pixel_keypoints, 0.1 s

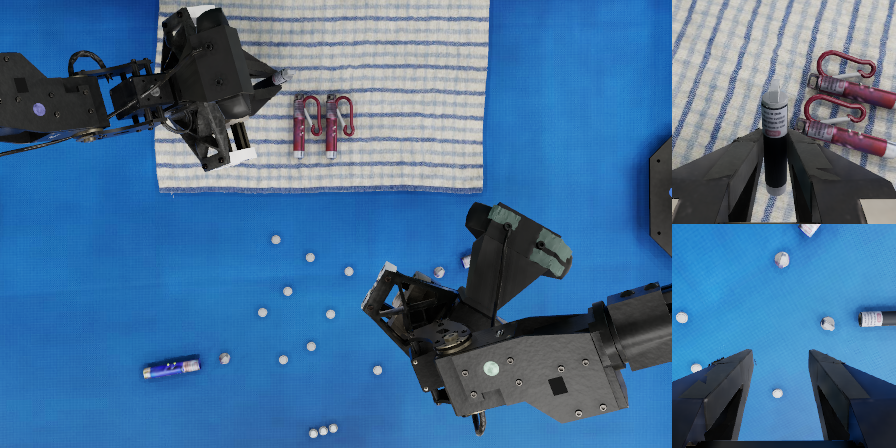R 101 83 746, 5 -11 99, 87 50 1, 29. L -68 -147 791, 71 -23 66, 27 96 5, 10. Camera 860, 1 0 -100

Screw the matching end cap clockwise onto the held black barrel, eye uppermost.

R647726516604652514653683513 L348290483441290496436262496
